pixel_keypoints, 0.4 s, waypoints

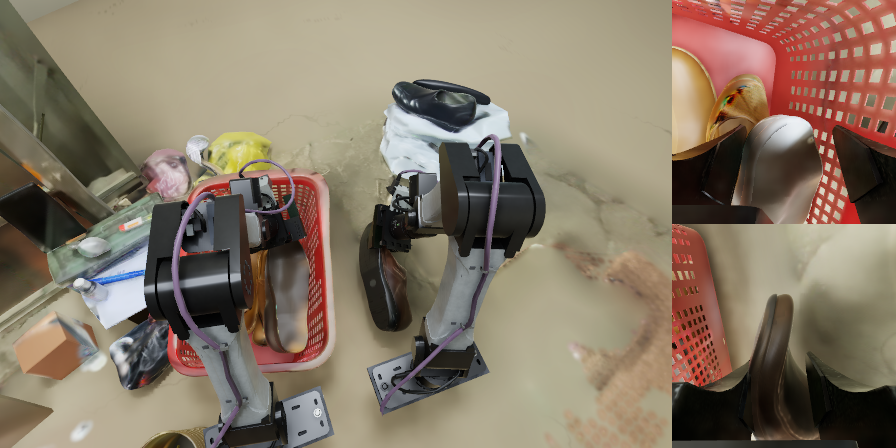R 97 53 867, -46 11 88, 88 17 44, 42. L -123 29 851, 18 -10 98, 94 -29 -20, 87. Camera 895, 0 -48 -88

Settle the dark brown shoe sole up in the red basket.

R570528500535530511542533490 L430533509470511508427530508
